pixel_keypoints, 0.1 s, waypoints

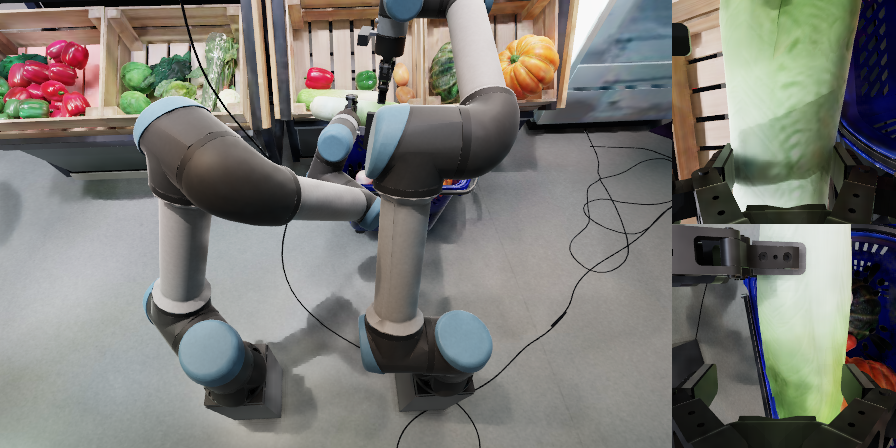R 129 -353 1021, -5 76 65, 19 -63 75, 85. L 48 -315 1071, 18 -49 86, -8 86 50, 60. Camera 1271, -1 -54 -84

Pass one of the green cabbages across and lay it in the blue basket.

R553241506545321503549299508 L510352499516346490517325509
